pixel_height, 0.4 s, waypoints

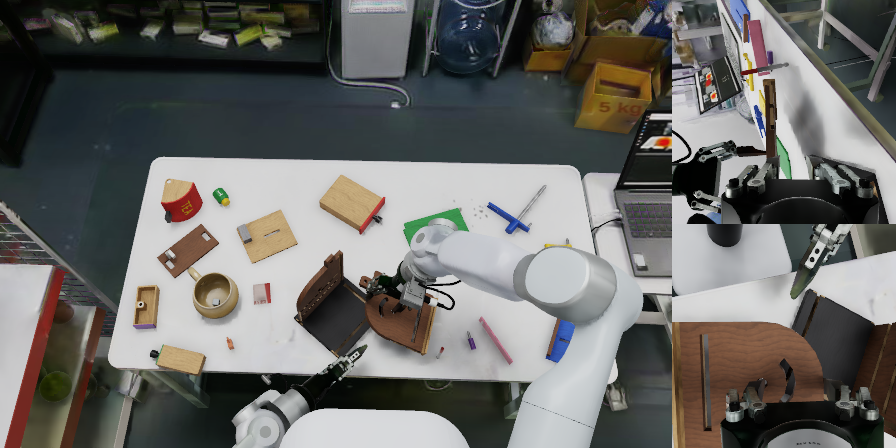R 79 1249 437, -32 95 -3, -90 -30 30, 65. L 33 1266 337, 69 31 65, -38 92 -4, 30. Camera 1338, -2 89 46, 100 2 0

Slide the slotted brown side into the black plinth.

R377305085499504501459 L371351075500503497501
